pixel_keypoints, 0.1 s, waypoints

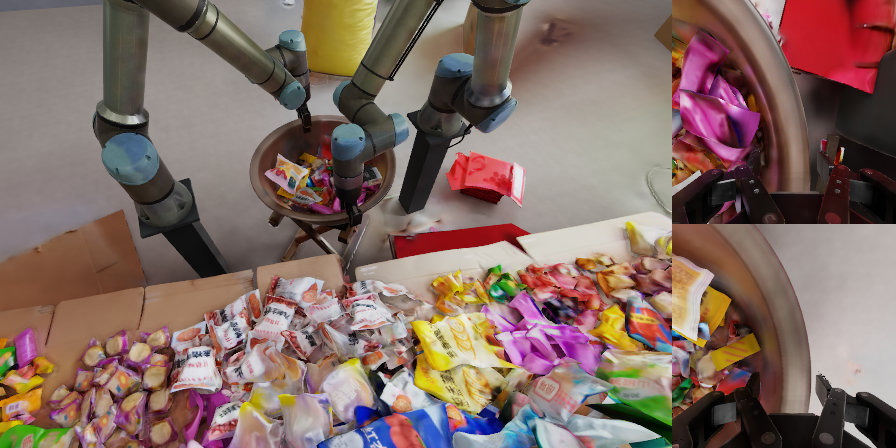R -117 -365 1245, 4 55 84, -35 -78 52, 66. L 37 -24 1015, 4 54 84, 35 78 -52, 65. Camera 833, 0 -52 -86

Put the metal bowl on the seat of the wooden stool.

R463295468472351469464326474 L513437462519496463507459469
